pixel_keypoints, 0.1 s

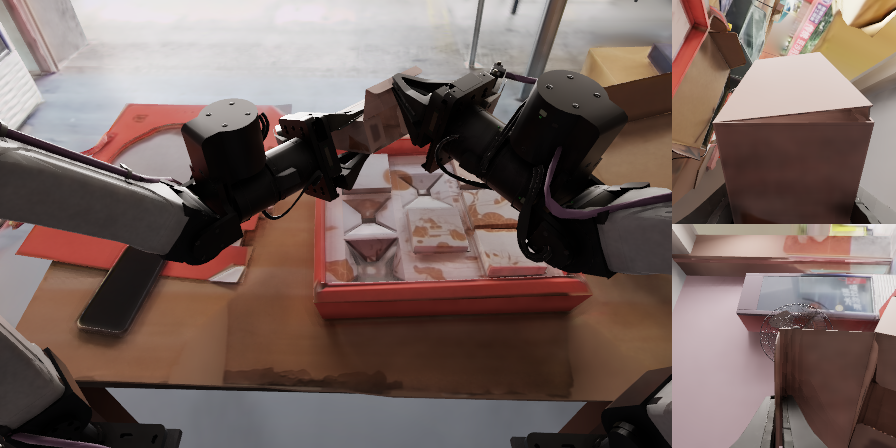R 75 -156 505, -64 -65 42, -7 59 80, 3. L 31 -117 568, 78 -47 42, -29 -85 -44, 43. Camera 579, -3 -69 -73

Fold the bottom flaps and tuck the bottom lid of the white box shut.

R643383507565282511562302504 L446423501518333507530397497
